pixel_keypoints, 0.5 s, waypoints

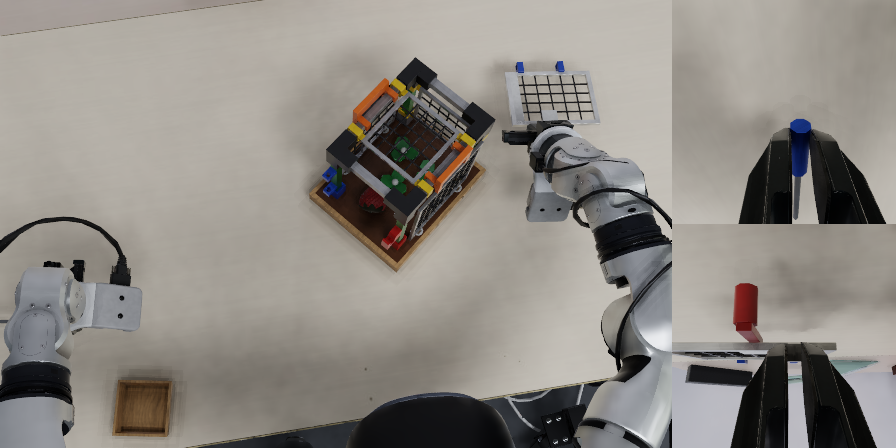R 255 -118 937, -1 -37 93, -100 2 0, 7. L -318 117 890, -15 28 95, 0 96 -28, 10. Camera 938, 0 -29 -96

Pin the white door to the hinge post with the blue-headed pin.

R774405371724325370709322362 L219617500239656501240631498
